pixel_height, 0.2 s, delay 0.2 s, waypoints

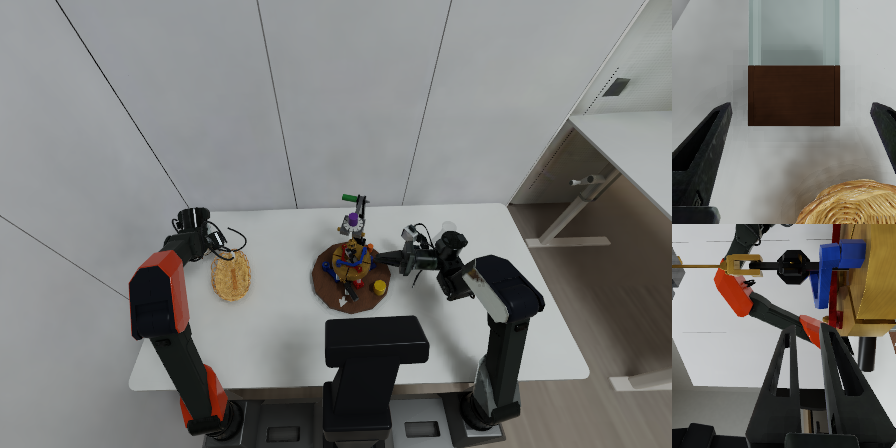R 103 683 414, -100 0 6, 0 100 0, 14. L -432 762 514, -31 80 52, 85 0 52, 81. Camera 831, -2 79 62, 100 2 0

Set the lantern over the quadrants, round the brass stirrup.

R380258148500500500501 L207246059501499500499
